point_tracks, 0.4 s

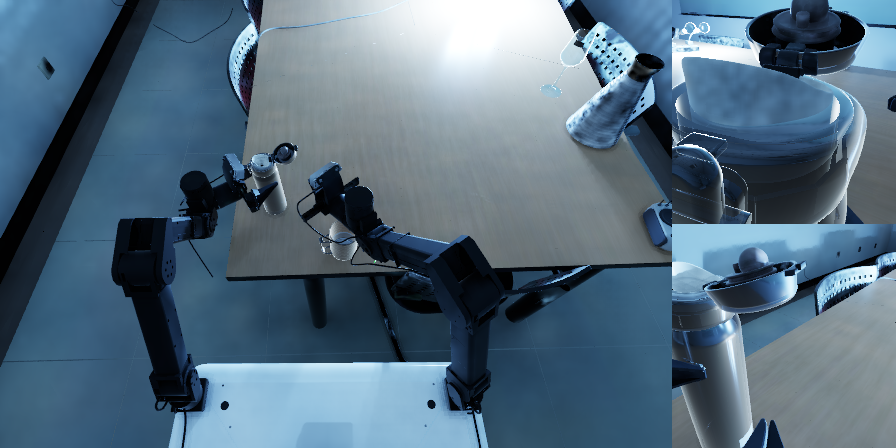R -59 -103 889, -65 -58 50, 76 -56 34, 0. L -182 -127 935, 85 -45 26, 52 73 -44, 66. Camera 891, 0 -52 -86
0: (344.0, 209.5, 0.829)
1: (309.6, 185.1, 0.886)
2: (315.8, 181.0, 0.893)
10: (225.1, 195.5, 0.904)
11: (274.7, 187.2, 0.917)
12: (260.5, 165.4, 0.954)

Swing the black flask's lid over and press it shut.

0: (343.6, 209.0, 0.827)
1: (308.8, 184.6, 0.883)
2: (315.0, 180.4, 0.890)
10: (226.2, 198.0, 0.912)
11: (274.1, 188.1, 0.930)
12: (262.7, 170.9, 0.963)
